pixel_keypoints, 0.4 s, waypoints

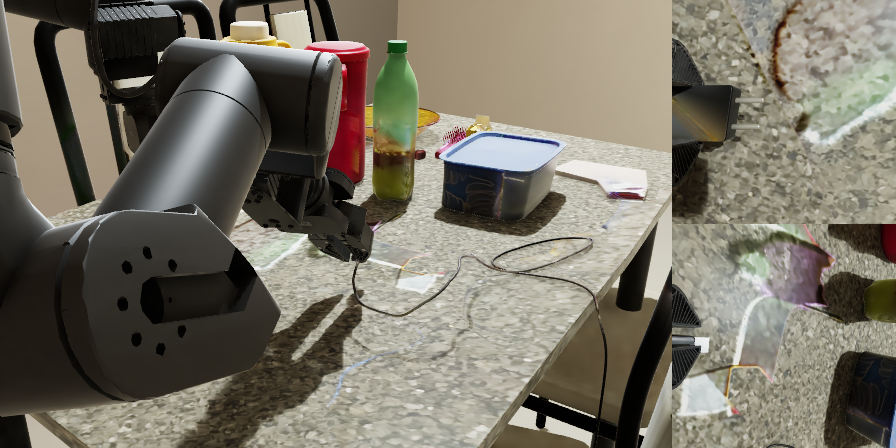R 25 29 802, 34 39 85, 92 3 -39, 14. L -198 16 837, 9 94 32, 46 25 -85, 38. Camera 389, 0 -92 -38

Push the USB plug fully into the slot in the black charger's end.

R431473485468533486483532493 L334367509357511529350507488
